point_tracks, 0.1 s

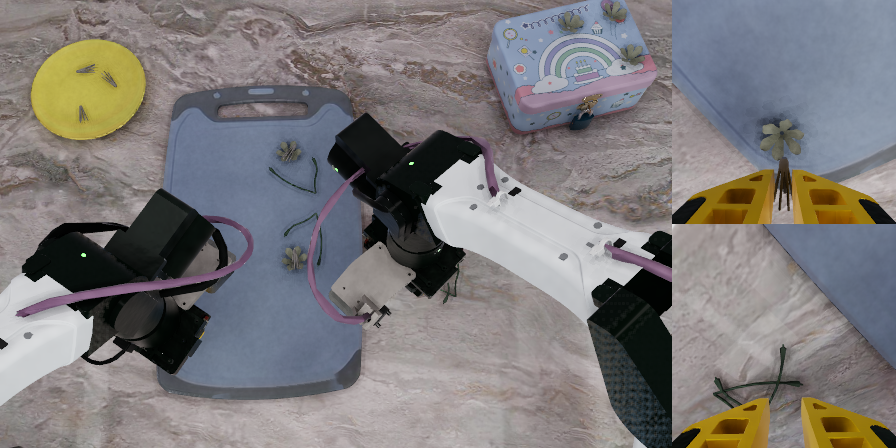R 82 49 857, 2 35 94, -71 -65 26, 17. L -173 116 824, 8 29 96, 83 51 -22, 9. Camera 871, -2 -36 -93
0: (417.1, 230.8, 0.745)
1: (420.8, 278.5, 0.852)
2: (396.8, 256.8, 0.862)
10: (139.8, 312.3, 0.710)
11: (186.1, 339.1, 0.821)
12: (165.1, 324.7, 0.827)

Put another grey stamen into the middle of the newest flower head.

0: (413.5, 231.8, 0.756)
1: (414.9, 277.1, 0.865)
2: (392.9, 255.0, 0.874)
10: (147.6, 309.3, 0.721)
11: (192.4, 331.9, 0.834)
12: (174.6, 319.8, 0.839)
